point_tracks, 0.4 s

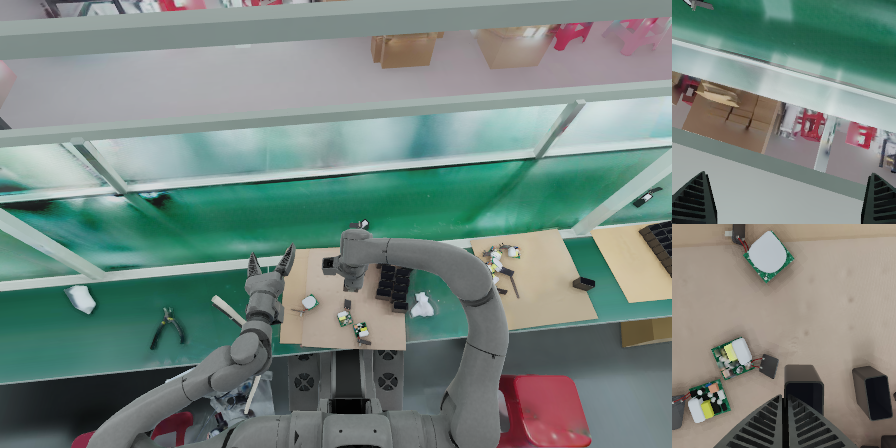R 53 223 1213, 1 50 86, 8 -86 50, 1. L -190 83 1046, 0 -65 76, -95 23 20, 119. Camera 1324, 0 -49 -87
0: (352.3, 274.9, 1.110)
1: (350.9, 290.6, 1.208)
2: (351.3, 285.0, 1.219)
10: (267.0, 282.4, 0.954)
11: (252.3, 256.4, 1.059)
12: (294.5, 246.6, 1.032)

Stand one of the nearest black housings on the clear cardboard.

0: (346.1, 271.7, 1.109)
1: (345.3, 286.9, 1.209)
2: (345.4, 281.5, 1.219)
